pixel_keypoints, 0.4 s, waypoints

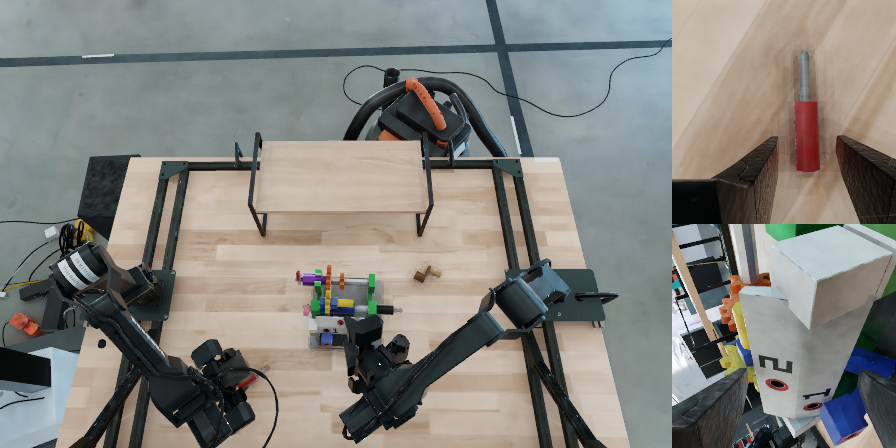R 23 226 912, -46 -49 74, -1 84 54, 60. L -211 345 952, 33 21 92, 53 77 -36, 31. Camera 1042, -2 -43 -90

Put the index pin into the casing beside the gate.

R549727474523639484516688479 L380744526417750522405716524
